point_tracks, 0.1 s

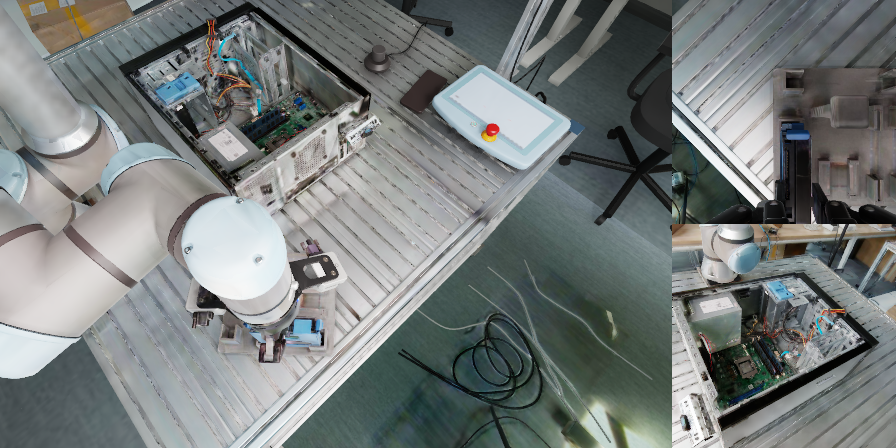R -82 153 563, 0 45 89, 4 -89 45, 24. Camera 728, 0 -45 -89
0: (270.5, 303.0, 0.456)
1: (281.4, 337.5, 0.554)
2: (284.3, 308.6, 0.573)

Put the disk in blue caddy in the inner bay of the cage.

0: (269.8, 301.3, 0.449)
1: (281.7, 328.4, 0.552)
2: (283.1, 315.2, 0.561)
